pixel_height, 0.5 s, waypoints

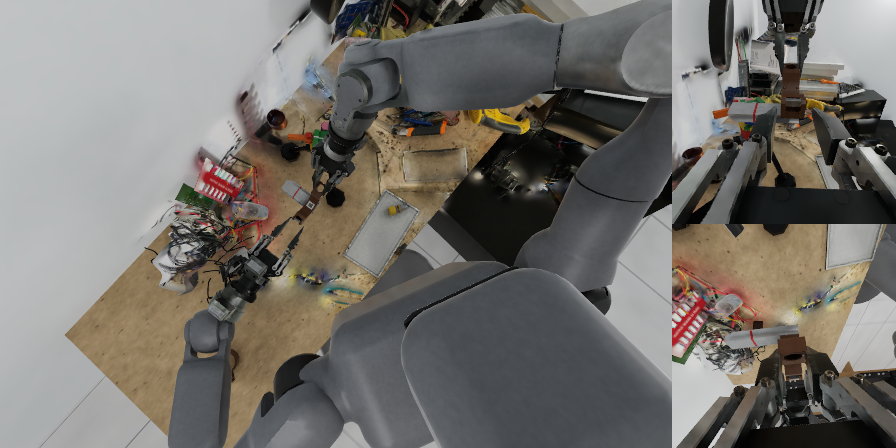R -34 764 168, -30 86 -41, 80 -1 -61, 24. L -93 789 89, 61 0 79, 79 1 -61, 35. Camera 1094, 0 99 12, 100 0 0

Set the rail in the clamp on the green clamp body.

R320189330500500500476 L290231305500500500501
